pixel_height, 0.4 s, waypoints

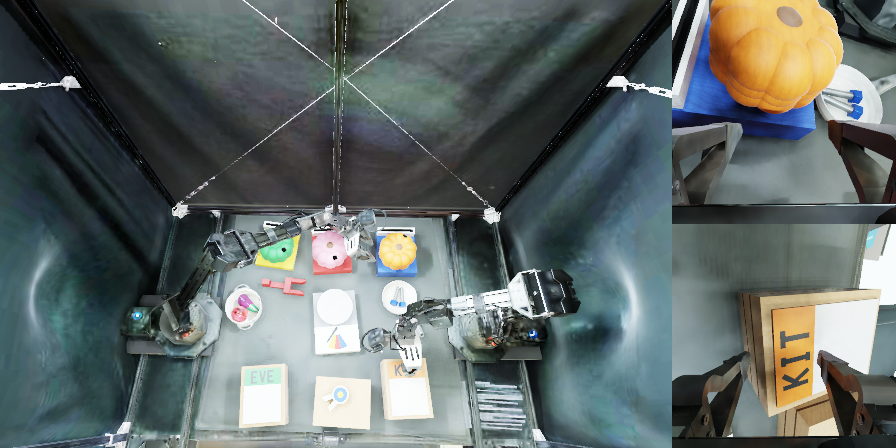R 222 1142 110, 3 89 -45, 1 -45 -89, 62. L 134 1145 464, 76 61 -24, -1 -35 -94, 65. Camera 1244, 1 90 44, 100 -1 0

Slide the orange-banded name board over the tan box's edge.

R406365104499498501499 L372251098500499499500
